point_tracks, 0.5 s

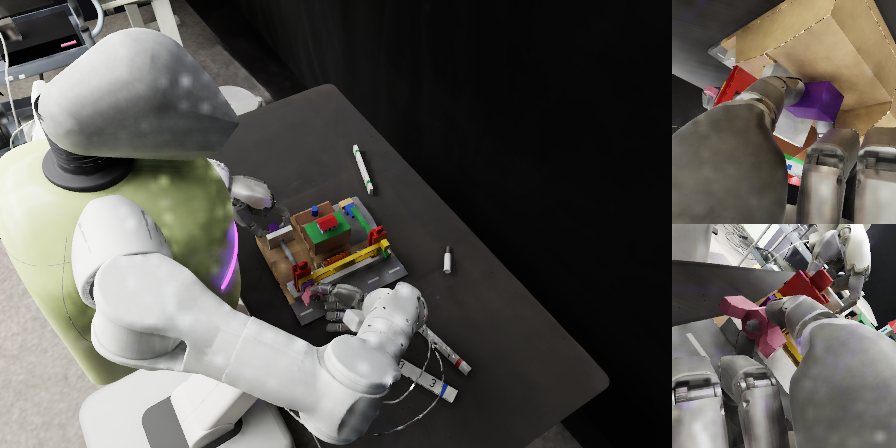R -51 154 1080, -96 -20 17, -1 -60 -80, 20, tips -40 -79 198, -37 -105 197, -20 -74 103, 1 -77 96, 20 -84 87. L -148 18 1182, 38 79 49, 80 -54 25, 19, tips -43 79 197, -42 108 198, -20 74 102, 0 76 96, 18 82 86. Camera 1023, 0 -60 -80
0: (365.7, 305.7, 1.060)
1: (313.7, 297.4, 1.096)
2: (312.8, 288.9, 1.065)
3: (-0.040, -0.079, 0.198)
4: (-0.037, -0.105, 0.197)
5: (-0.020, -0.074, 0.103)
6: (0.001, -0.077, 0.096)
7: (0.020, -0.084, 0.087)
10: (252.6, 191.1, 1.123)
11: (281.9, 227.2, 1.187)
12: (268.4, 235.9, 1.177)
13: (-0.043, 0.079, 0.197)
14: (-0.042, 0.108, 0.198)
15: (-0.020, 0.074, 0.102)
16: (0.000, 0.076, 0.096)
17: (0.018, 0.082, 0.086)

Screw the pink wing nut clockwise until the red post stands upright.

0: (365.5, 306.0, 1.059)
1: (313.7, 299.6, 1.102)
2: (312.3, 287.3, 1.056)
3: (-0.042, -0.074, 0.200)
4: (-0.038, -0.109, 0.198)
10: (252.6, 191.1, 1.124)
11: (278.6, 229.3, 1.184)
12: (271.7, 233.8, 1.179)
13: (-0.043, 0.078, 0.197)
